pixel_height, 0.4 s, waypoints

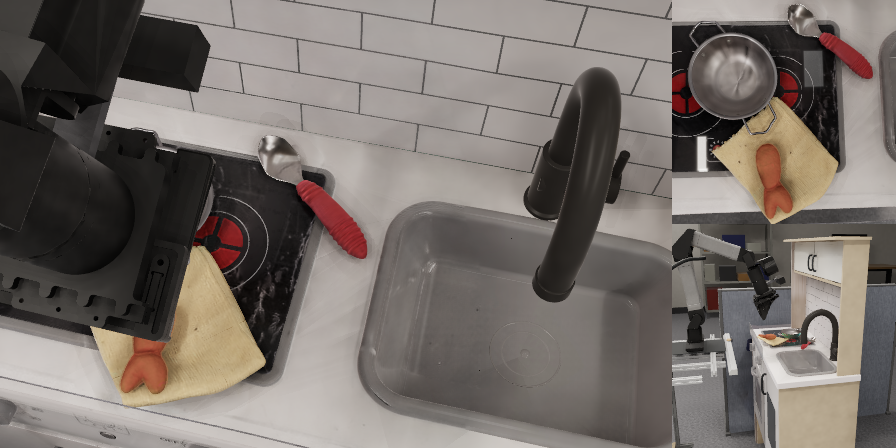R -128 447 217, 11 92 37, 97 -1 -25, 52. Camera 632, 0 85 53, 100 0 0

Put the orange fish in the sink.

R118358165490498504499
